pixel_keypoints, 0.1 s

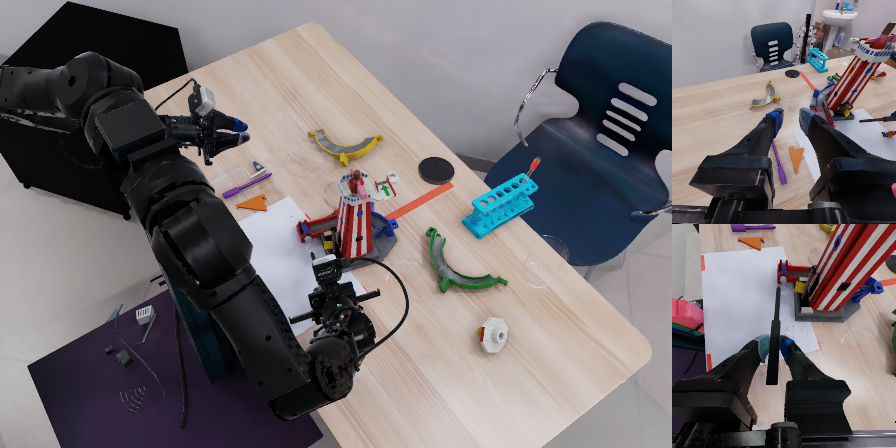R -21 122 1161, -24 -27 93, 94 -29 16, 11. L -177 -180 1209, 93 -3 36, 24 80 -55, 20. Camera 1094, 1 -57 -82

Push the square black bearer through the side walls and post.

R519641484497601485508597484 L349362500412377499409352501
